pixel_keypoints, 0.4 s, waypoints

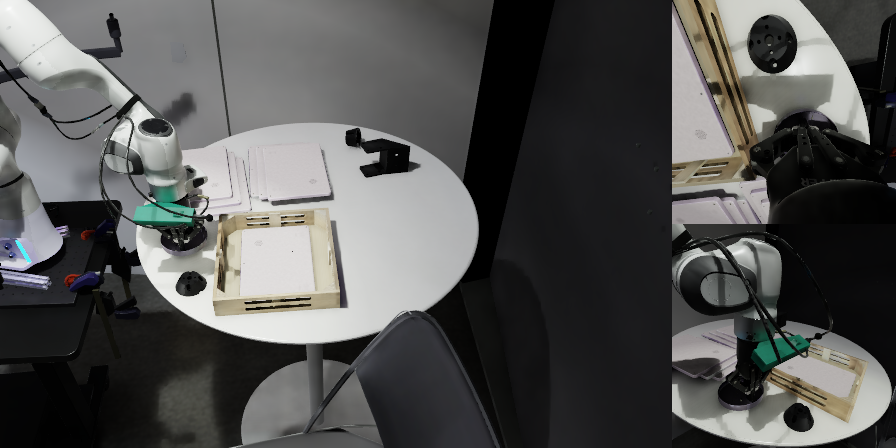R -383 53 1470, 0 76 65, -100 -5 6, 2. Camera 1006, 0 -76 -65

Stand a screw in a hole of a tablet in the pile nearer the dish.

R337463483350512493344511493
